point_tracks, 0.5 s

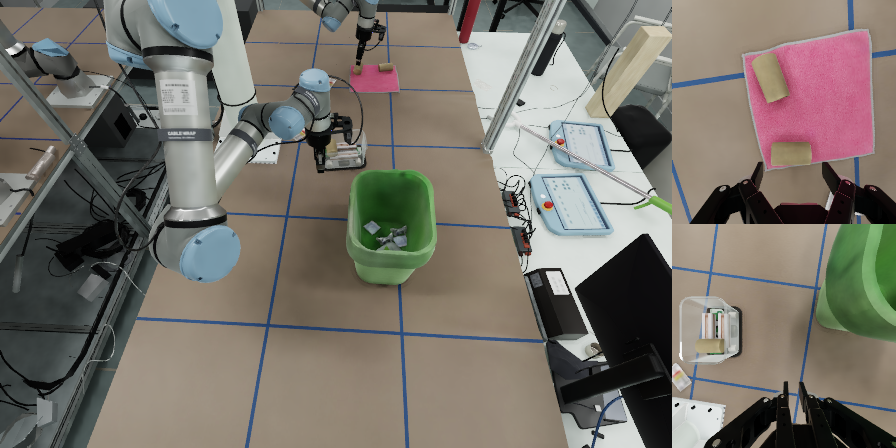R -50 -184 1118, 1 57 82, 9 82 -57, 20. L 118 -817 1725, -10 55 83, -20 81 -56, 87. Camera 1021, -1 -57 -82
0: (318.6, 138.7, 1.019)
1: (320.1, 162.8, 1.130)
2: (320.8, 171.8, 1.107)
10: (363.5, 36.3, 1.626)
11: (357.8, 66.3, 1.695)
12: (361.2, 54.6, 1.755)

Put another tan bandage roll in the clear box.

0: (318.7, 138.6, 1.020)
1: (320.1, 162.8, 1.130)
2: (320.8, 171.8, 1.107)
10: (363.3, 36.4, 1.627)
11: (357.7, 66.4, 1.696)
12: (361.1, 54.7, 1.756)
